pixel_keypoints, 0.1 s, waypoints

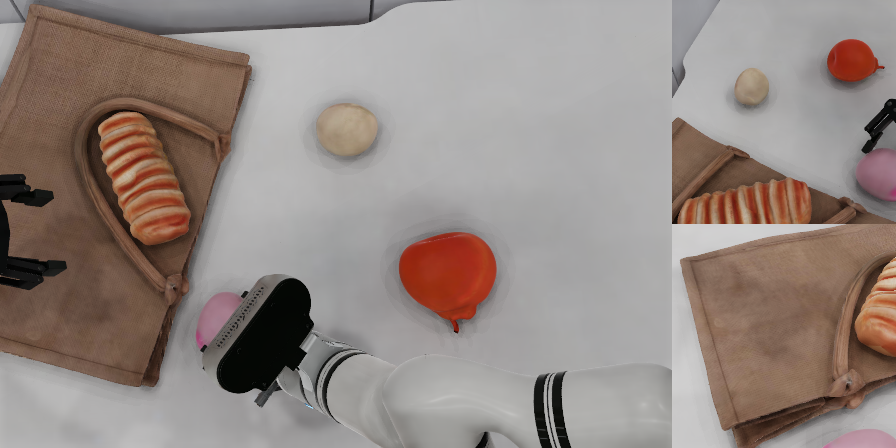R -97 102 897, -52 -12 85, 58 -78 24, 59. L -254 7 793, 62 8 78, 26 92 -30, 59. Camera 932, 0 -30 -95

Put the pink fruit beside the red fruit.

R456701509372708507423606508 L105496500214580500198447501
